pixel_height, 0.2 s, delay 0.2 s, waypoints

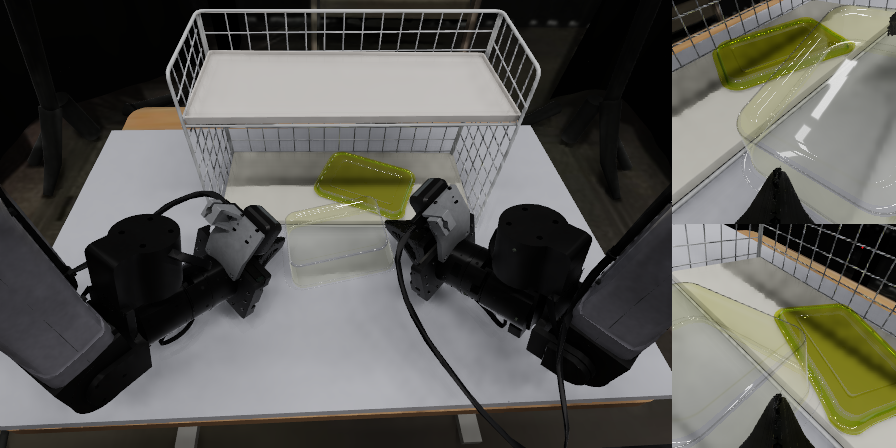R 85 402 316, -66 26 70, 69 -16 71, 0. L -68 417 297, 62 32 71, 71 16 -69, 0. Camera 464, 2 78 63, 100 -2 0

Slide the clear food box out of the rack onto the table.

R384269034497463488501 L275273033501531507501
